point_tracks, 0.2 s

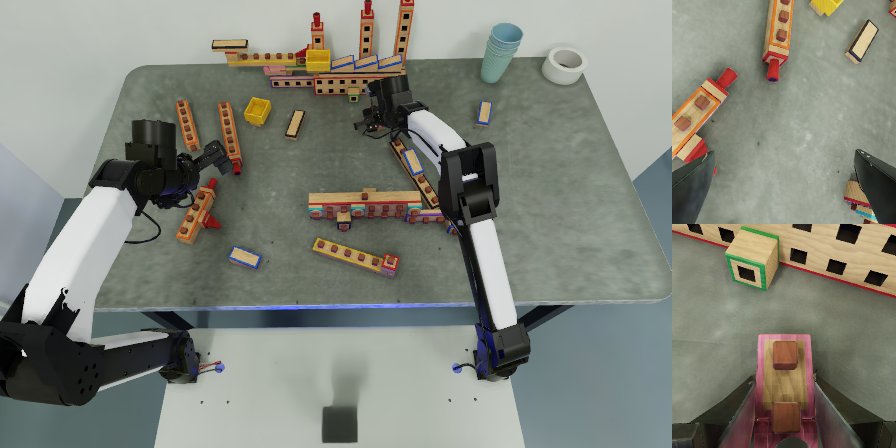R 108 -290 1069, -23 -24 94, 94 -31 15, 31. L -257 -97 784, 13 -15 98, 85 -49 -18, 86. Camera 823, -1 -48 -88
0: (391.9, 116.3, 0.956)
1: (367.1, 119.9, 1.065)
2: (384.5, 114.8, 1.073)
10: (174.9, 177.1, 0.666)
11: (228.2, 161.5, 0.774)
12: (185.8, 188.8, 0.793)

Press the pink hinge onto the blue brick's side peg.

0: (391.8, 116.3, 0.956)
1: (372.3, 118.3, 1.068)
2: (379.1, 116.3, 1.071)
10: (174.9, 177.1, 0.666)
11: (228.2, 161.6, 0.774)
12: (185.8, 188.8, 0.793)
